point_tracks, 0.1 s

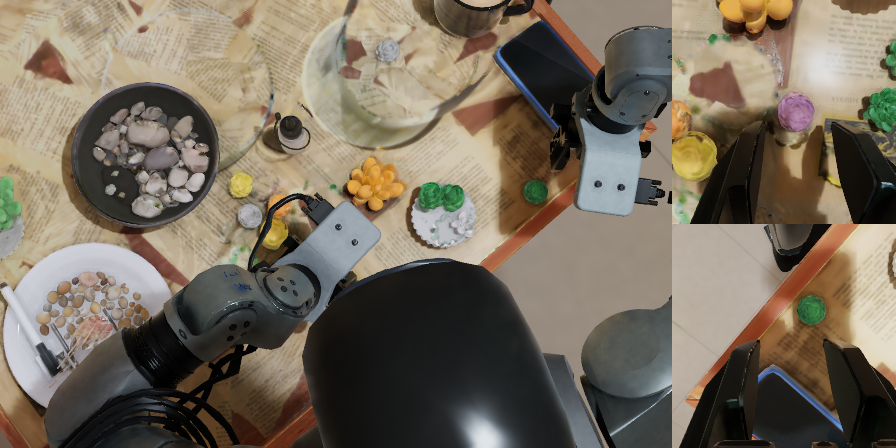R 238 -57 848, -5 41 91, -99 -16 2, 34. L -2 40 884, 33 -19 93, 71 69 -11, 38. Camera 913, 0 -15 -99
0: (618.3, 101.2, 0.739)
1: (603.4, 170.8, 0.848)
2: (548.9, 162.1, 0.849)
10: (289.4, 293.6, 0.773)
11: (353.6, 282.7, 0.881)
12: (313.8, 243.7, 0.888)

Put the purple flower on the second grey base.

0: (622.1, 97.4, 0.737)
1: (606.4, 166.7, 0.846)
2: (551.2, 157.3, 0.847)
10: (289.5, 294.0, 0.773)
11: (353.1, 282.6, 0.881)
12: (314.2, 244.3, 0.888)
